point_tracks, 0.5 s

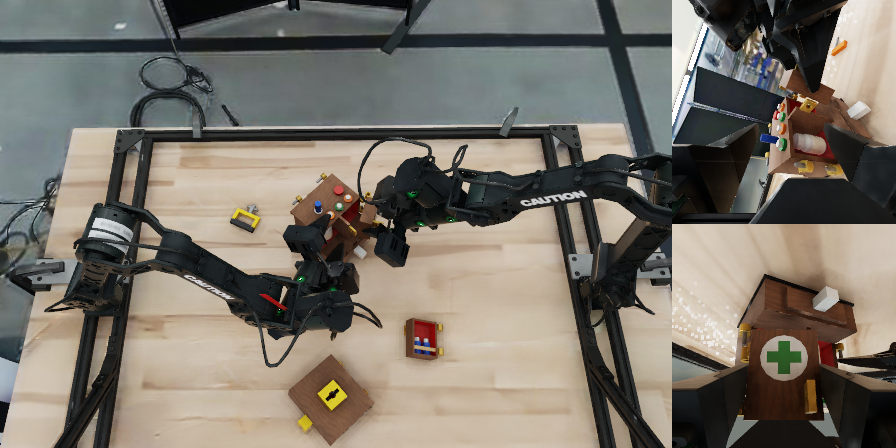R 68 -9 1021, -67 11 73, -30 86 -41, 53. L -7 19 992, 36 -74 57, 31 67 68, 77. Camera 1022, -1 -42 -91
0: (424.2, 210.5, 0.933)
1: (378.3, 202.4, 1.035)
2: (367.5, 236.0, 1.006)
10: (305.8, 288.4, 0.925)
11: (340.0, 251.4, 1.025)
12: (323.3, 216.3, 0.960)

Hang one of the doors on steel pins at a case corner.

0: (418.7, 208.4, 0.937)
1: (370.9, 209.1, 1.032)
2: (366.0, 223.3, 1.019)
10: (305.9, 288.4, 0.925)
11: (340.2, 251.6, 1.026)
12: (323.2, 216.1, 0.959)
